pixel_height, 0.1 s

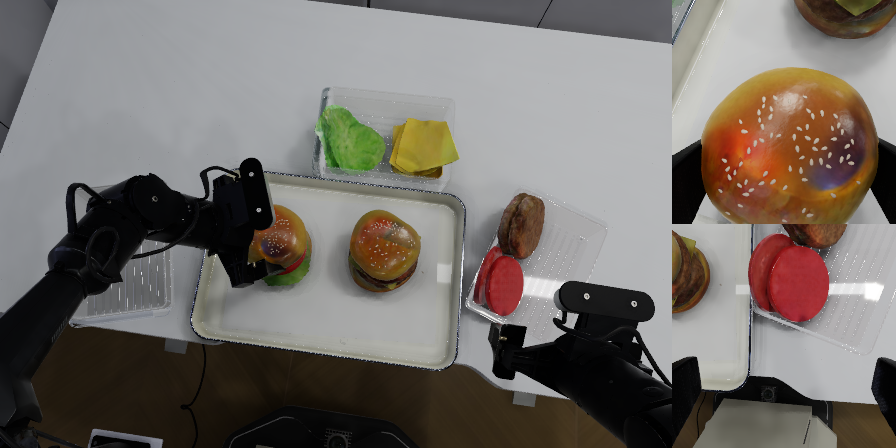R 225 592 55, -9 91 41, 98 15 -12, 99. L -96 690 203, 50 86 12, 23 0 -97, 86. Camera 755, 0 95 31, 100 0 0

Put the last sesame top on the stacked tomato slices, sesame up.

R542341162500500500501 L268238065500500500499
